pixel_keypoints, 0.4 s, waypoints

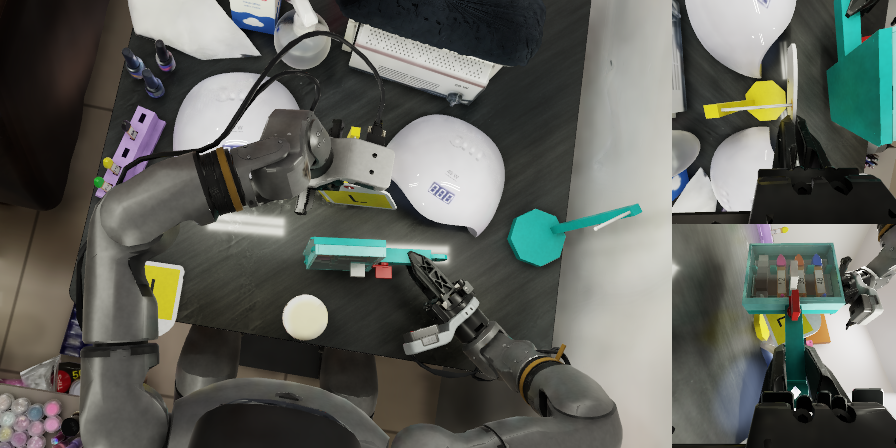R 106 50 787, -65 -75 9, 16 -25 -96, 18. L -2 -52 748, 24 22 94, -16 97 -18, 3. Camera 859, 11 -13 -99

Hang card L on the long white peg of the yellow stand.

R633653500574555489578551511 L472382501497435503499416501
